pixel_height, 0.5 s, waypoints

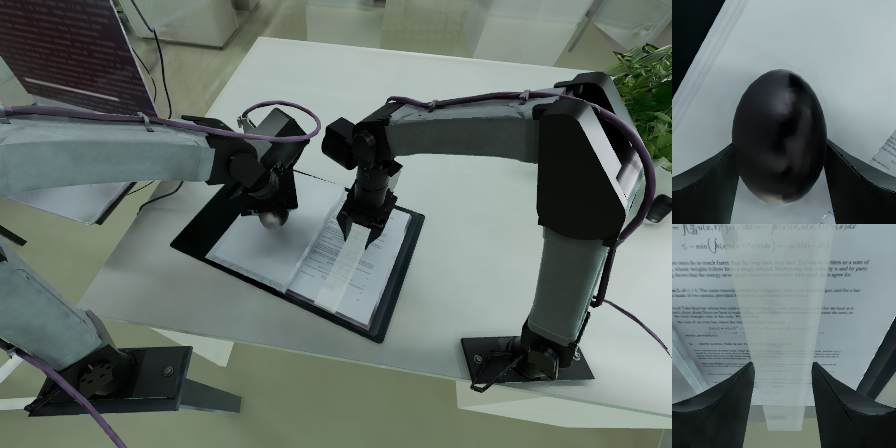R 58 513 322, 0 100 0, 91 0 -42, 43. L -121 484 377, -5 83 56, 99 -4 15, 59. Camera 563, 2 82 57, 100 -2 0

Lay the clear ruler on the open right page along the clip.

R357245022499500500489 L271219047499499505482
